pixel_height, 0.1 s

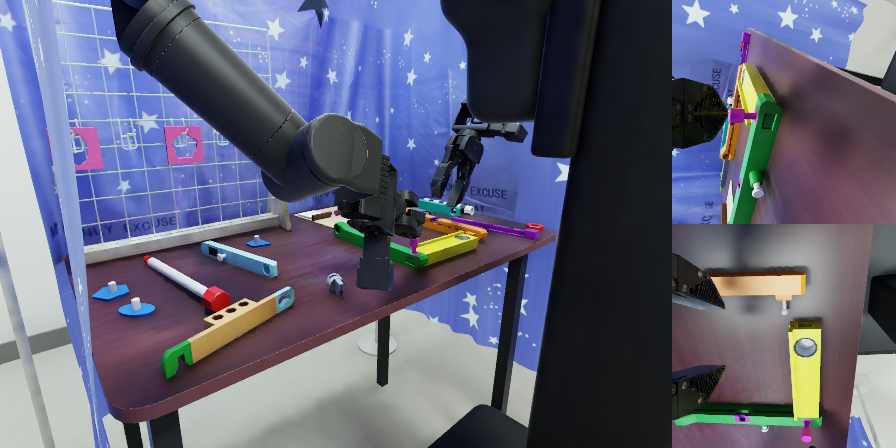R 252 189 883, -39 87 -29, -71 -49 -51, 57. L 139 204 672, 42 47 77, -90 11 42, 0. Camera 281, 0 27 96, 100 1 0

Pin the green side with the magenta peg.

R443199092500500500501 L407220098496499503500
